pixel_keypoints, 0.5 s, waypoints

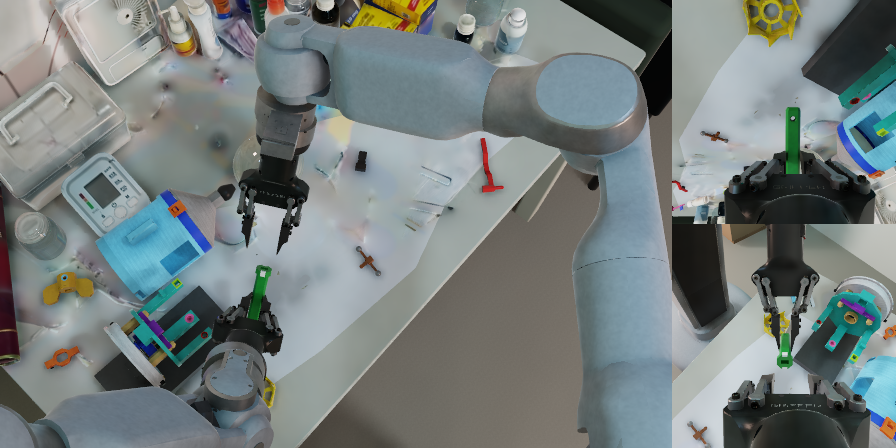R -102 30 1156, -19 77 61, -98 -22 -4, 40. L -113 108 1181, 4 -38 92, -97 -22 -5, 17. Camera 1280, 0 -35 -94

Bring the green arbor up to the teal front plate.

R441430500450539500405524500 L406666509411599508426603507
